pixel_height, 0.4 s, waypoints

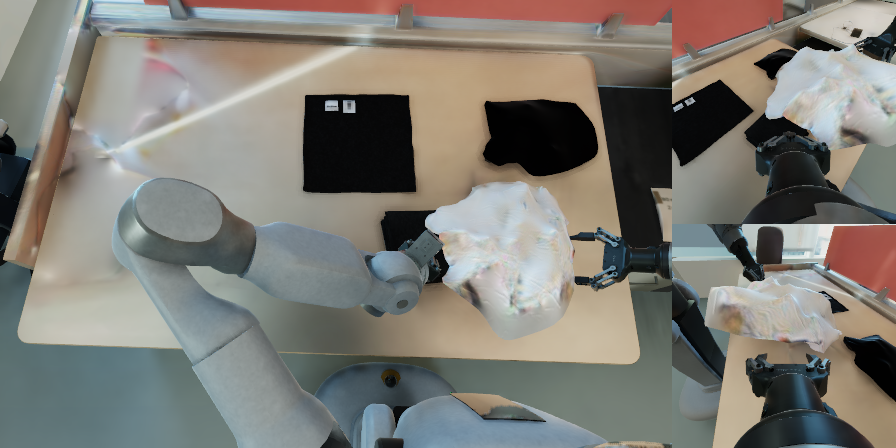R 515 931 251, -71 67 22, 29 0 96, 90. L 219 929 262, 43 81 40, 69 -1 -73, 0. Camera 1092, 1 94 33, 100 -1 0

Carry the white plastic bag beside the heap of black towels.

R582256165500499501499 L460252169500501499500
